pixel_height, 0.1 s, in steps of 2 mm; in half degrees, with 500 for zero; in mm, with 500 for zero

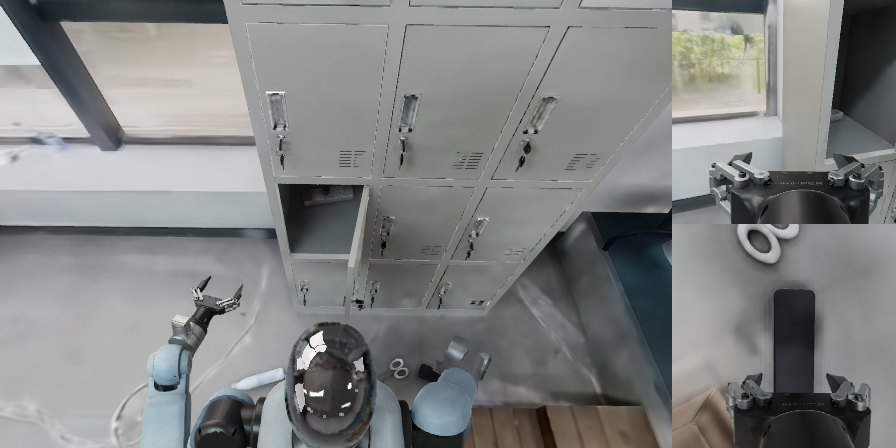R 474 1731 378, 8 99 13, 44 -15 88, 85. L -328 1070 525, 26 28 92, 96 0 -27, 104. Camera 1778, 0 83 56, 100 0 0

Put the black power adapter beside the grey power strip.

R446380021500500500501
